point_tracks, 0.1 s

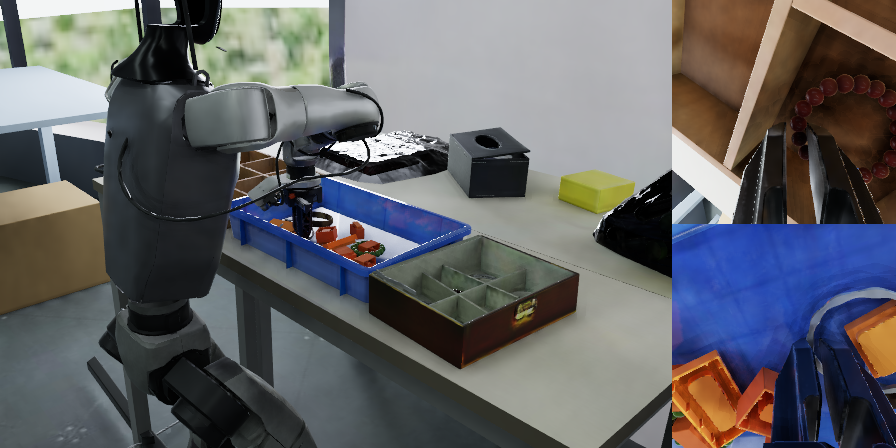R -57 21 1123, 0 93 36, -44 -33 84, 5. L -268 -123 1437, 24 71 67, -37 70 -61, 10. Camera 454, 0 -93 -37
0: (301.6, 169.7, 1.080)
1: (306.1, 238.3, 1.113)
2: (300.5, 233.5, 1.134)
10: (195.0, 125.2, 1.357)
11: (212.5, 173.0, 1.428)
12: (218.9, 164.4, 1.446)

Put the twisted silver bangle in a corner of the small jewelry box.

0: (301.6, 171.7, 1.079)
1: (305.6, 240.3, 1.112)
2: (301.2, 236.5, 1.129)
10: (192.3, 126.1, 1.358)
11: (209.4, 172.7, 1.432)
12: (213.8, 167.0, 1.445)
